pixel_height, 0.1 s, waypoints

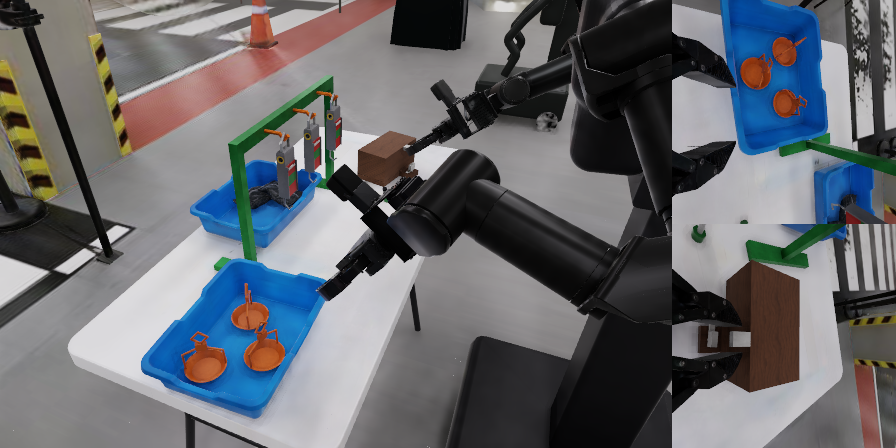R 235 627 1323, -61 67 43, 58 0 81, 33. L -8 559 635, -53 80 29, 47 -1 88, 66. Camera 721, 0 57 83, 100 0 0

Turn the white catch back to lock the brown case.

R417145110503487498501 L332281162500500500499
